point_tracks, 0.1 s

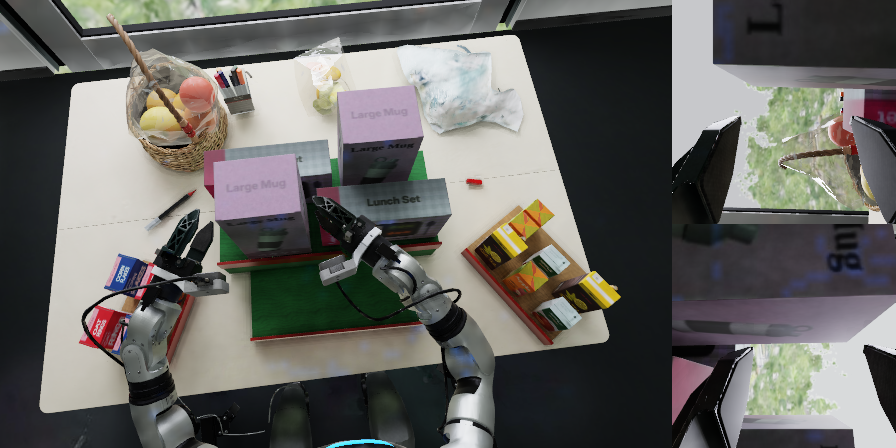R -27 -25 685, -78 -59 20, -1 -31 -95, 63. L -216 -3 675, 40 -88 25, 3 29 96, 62. Camera 926, -1 -31 -95
0: (378.4, 253.1, 0.661)
1: (320.7, 217.0, 0.724)
2: (318.3, 199.6, 0.646)
10: (164.7, 290.6, 0.645)
11: (210.4, 229.2, 0.715)
12: (193.0, 214.1, 0.636)

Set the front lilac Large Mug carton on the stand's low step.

0: (373.9, 238.8, 0.673)
1: (317.8, 204.8, 0.737)
2: (314.9, 185.8, 0.659)
10: (169.3, 274.5, 0.659)
11: (214.2, 217.3, 0.732)
12: (198.5, 199.7, 0.655)
